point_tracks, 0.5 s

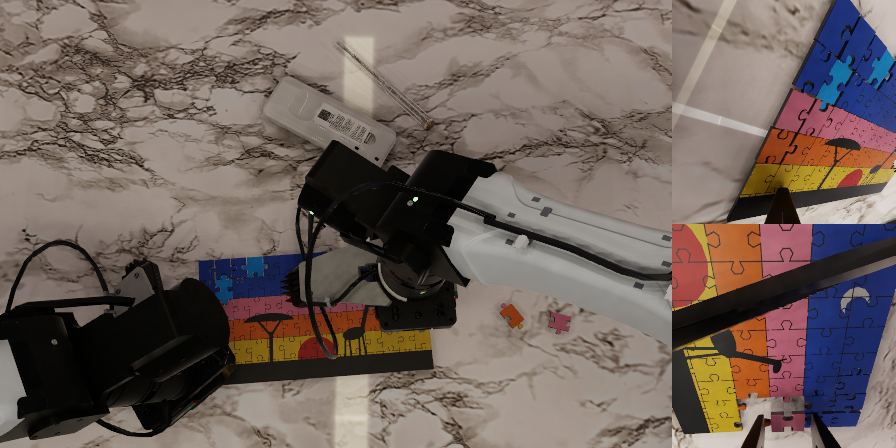R 65 64 859, -1 29 96, -8 -95 29, 28. L -104 129 844, 42 10 90, 73 -63 -27, 0. Camera 859, 2 -32 -95
0: (417.1, 259.3, 0.745)
1: (406.9, 316.7, 0.852)
2: (401.9, 267.0, 0.866)
10: (145.1, 367.8, 0.736)
11: (231.6, 356.0, 0.841)
12: (216.7, 368.7, 0.847)

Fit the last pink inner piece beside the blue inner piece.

0: (417.1, 258.5, 0.747)
1: (405.2, 315.6, 0.854)
2: (400.6, 268.5, 0.868)
10: (142.2, 369.7, 0.739)
11: (225.2, 360.0, 0.846)
12: (210.0, 372.6, 0.851)
